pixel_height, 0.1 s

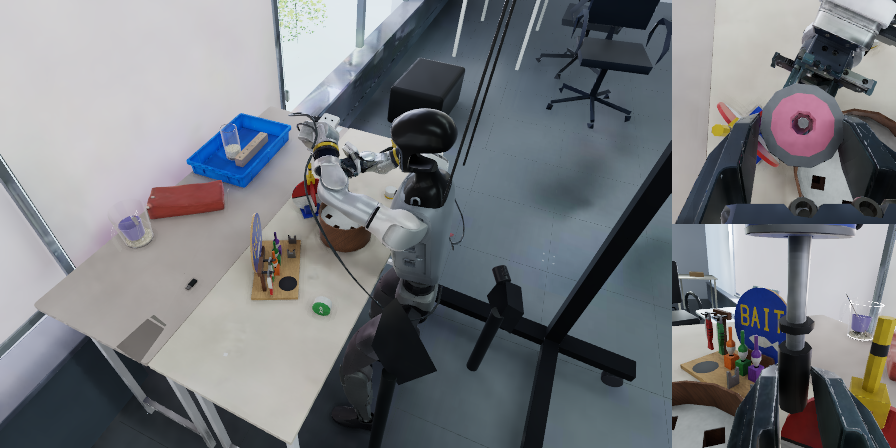R -21 808 1017, -78 -9 -62, -62 -4 78, 17. L -14 723 1019, 23 78 58, 90 5 -43, 40. Camera 966, 1 70 71, 100 -1 0

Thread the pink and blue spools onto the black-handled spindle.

R327177159500500500483 L330157235500501499460
